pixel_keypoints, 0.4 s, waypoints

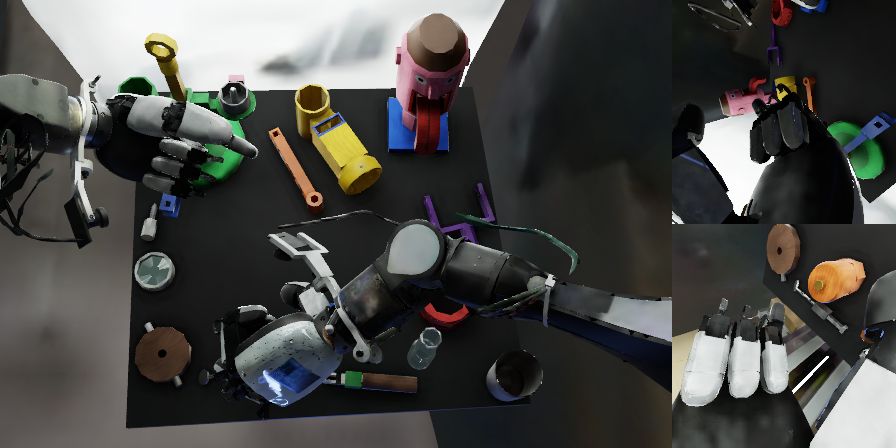R -92 119 782, -19 20 96, 66 -70 27, 86, tips 37 123 64, 40 8 72, 24 70 -1, 38 69 -17, 50 68 -32. L -109 -84 718, 97 -11 -20, 21 12 97, 61, tips 21 -110 79, 20 -22 80, 20 -72 15, 37 -71 4, 53 -69 -8. Camera 854, 0 -37 -93

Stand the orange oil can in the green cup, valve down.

R431641524399693523439615515t502491500i502509500 L293403500411395505381365495t500501500i500499500
